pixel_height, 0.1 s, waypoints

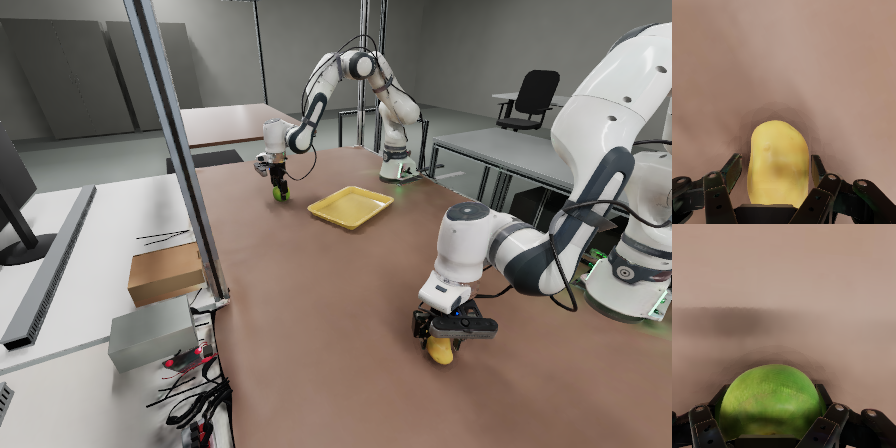R -269 604 1304, 0 100 0, -53 0 85, 77. L 237 600 464, 0 100 -1, -100 0 2, 68. Camera 624, 0 50 86, 100 1 0

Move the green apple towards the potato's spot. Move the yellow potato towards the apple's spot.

R281196021500500499459 L436347017500500499458
